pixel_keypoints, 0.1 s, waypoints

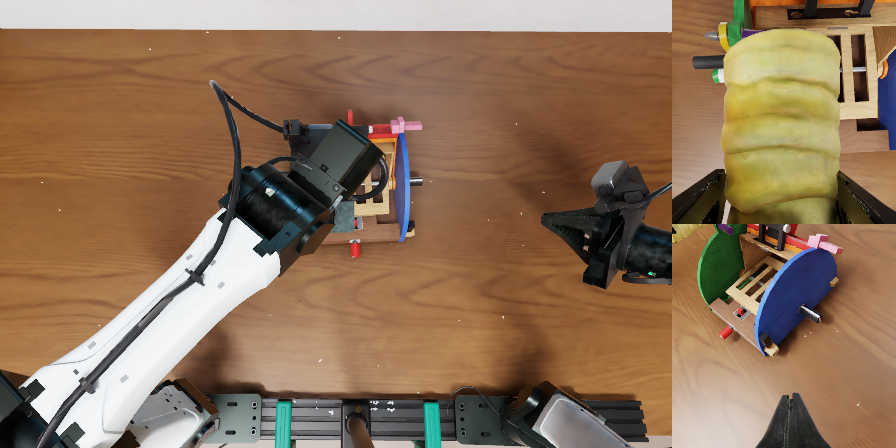R 280 -2 586, -69 -31 66, 67 -61 41, 0. L -26 -34 629, 3 -15 99, 100 -1 -3, 49. Camera 786, 0 -32 -95

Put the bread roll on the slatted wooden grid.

R820545500710503500717489500 L516494573534470560491473556
